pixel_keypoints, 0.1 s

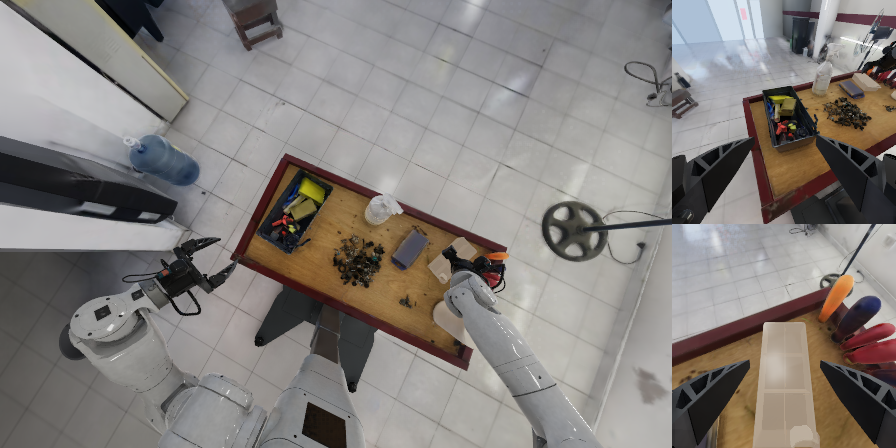R 449 131 761, 44 -25 86, 66 75 -11, 89. L -320 80 606, 60 -47 65, 69 72 -11, 90. Camera 853, 0 -15 -99

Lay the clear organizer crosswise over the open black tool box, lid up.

R624576508610535508633573506
